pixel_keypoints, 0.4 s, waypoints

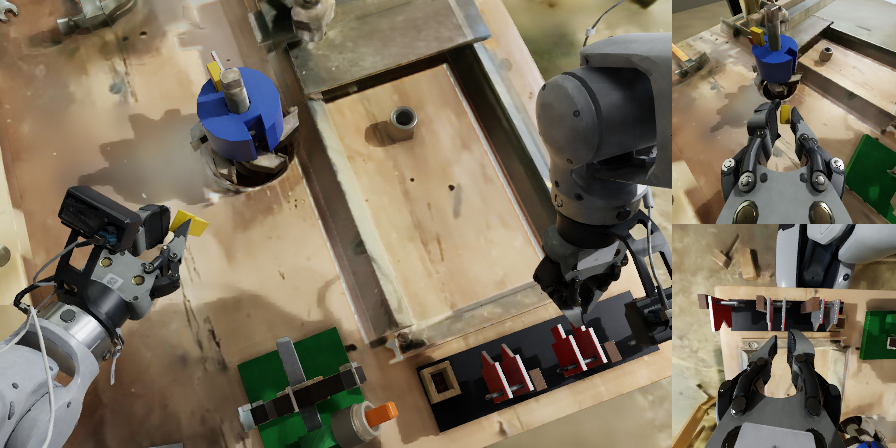R 250 88 664, 13 75 65, -94 30 -16, 13. L -179 2 702, 43 -66 62, 88 44 -15, 12. Camera 798, 0 -32 -95

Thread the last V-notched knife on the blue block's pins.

R803464500792586502769599504 L270619499348507501334495498
